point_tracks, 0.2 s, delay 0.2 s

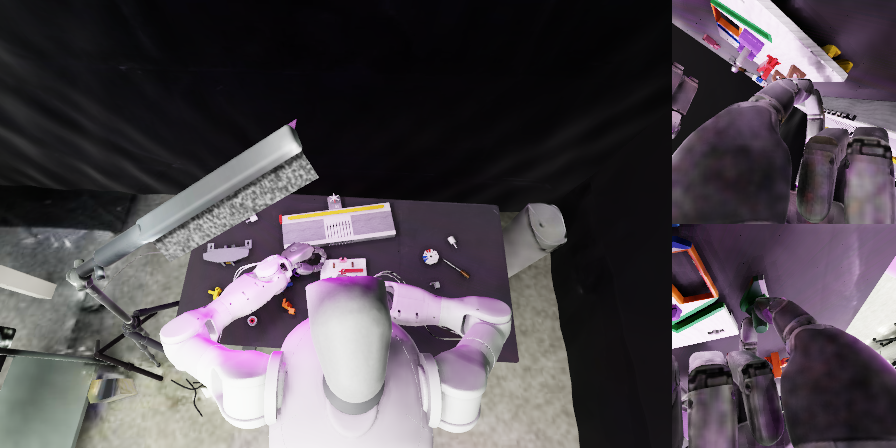R 0 267 1258, -6 42 91, 71 65 -25, 9, tips -39 -86 194, -40 -103 194, -26 -79 97, -5 -80 91, 14 -85 82. L -42 140 1316, 67 38 64, 14 -91 39, 0, tips -35 98 185, -37 104 187, -22 83 95, -3 85 90, 15 90 78. Camera 1301, -1 -40 -91
0: (338.3, 292.6, 1.149)
1: (333.1, 298.1, 1.261)
2: (339.1, 304.1, 1.254)
3: (-0.039, -0.086, 0.194)
4: (-0.040, -0.103, 0.194)
5: (-0.026, -0.079, 0.097)
6: (-0.005, -0.080, 0.091)
7: (0.014, -0.085, 0.082)
10: (300.0, 251.9, 1.240)
11: (324.9, 260.1, 1.320)
12: (324.0, 265.4, 1.312)
13: (-0.035, 0.098, 0.185)
14: (-0.037, 0.104, 0.187)
15: (-0.022, 0.083, 0.095)
16: (-0.003, 0.085, 0.090)
17: (0.015, 0.090, 0.078)

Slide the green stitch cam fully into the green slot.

0: (340.2, 292.4, 1.155)
1: (336.8, 297.6, 1.268)
2: (340.8, 301.8, 1.263)
10: (300.0, 252.0, 1.240)
11: (324.8, 260.2, 1.320)
12: (324.0, 265.5, 1.312)
13: (-0.035, 0.097, 0.186)
